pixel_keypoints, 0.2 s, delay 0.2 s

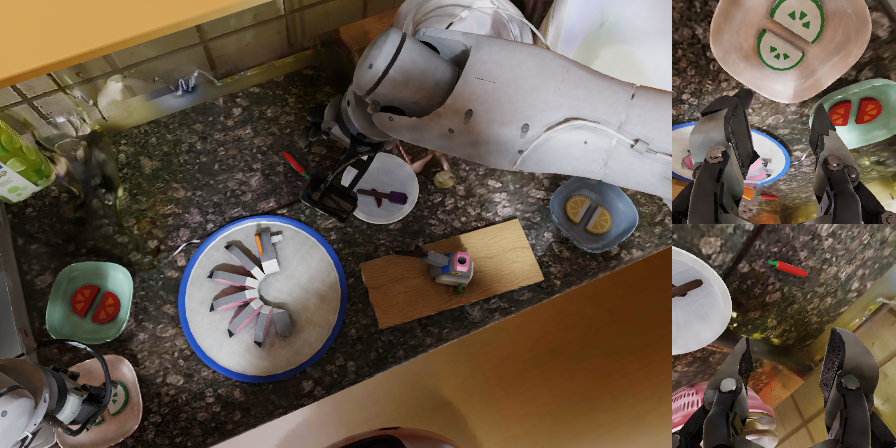R -13 -119 738, -36 10 93, -85 -45 -28, 55. L -333 223 676, -2 27 96, -88 -46 12, 40. Camera 812, 0 -33 -94

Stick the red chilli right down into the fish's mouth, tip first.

R496354564499395558450381560 L199763511227737509259786504
